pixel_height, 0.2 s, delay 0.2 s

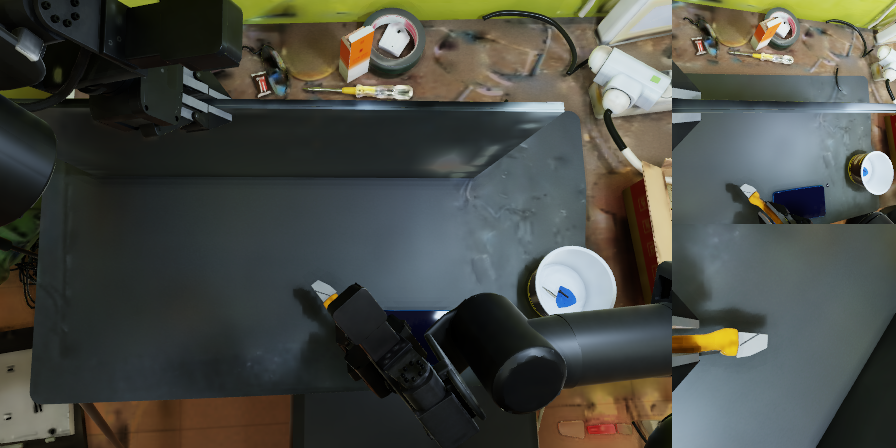R 37 798 50, -36 84 41, 74 -1 67, 19. L -110 520 238, 44 89 12, 0 14 -99, 10. Camera 867, 2 97 23, 100 -2 0

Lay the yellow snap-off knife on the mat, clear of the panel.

R433287091498531500481 L212108347500500500490
